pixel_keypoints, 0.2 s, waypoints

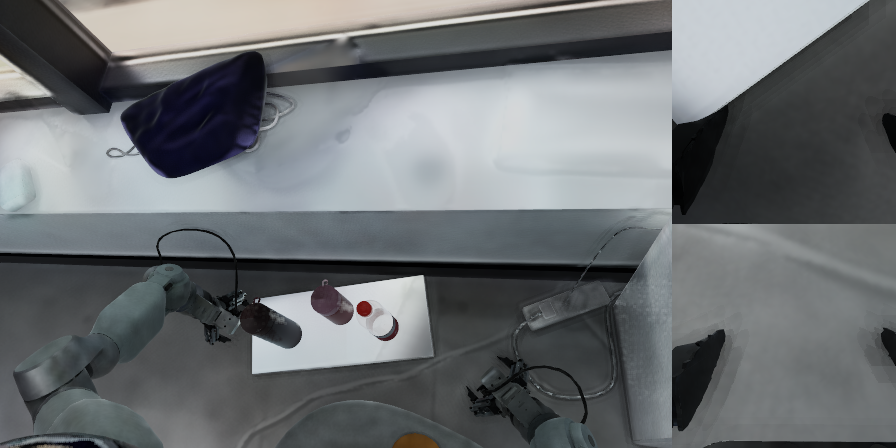R 325 329 1176, -20 -17 97, 73 -68 3, 92. L -247 265 1395, 40 42 81, -54 83 -16, 92. Camera 1260, -31 -37 -88

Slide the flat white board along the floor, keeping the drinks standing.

R673758500627746500664693500 L386631497402678495426624495
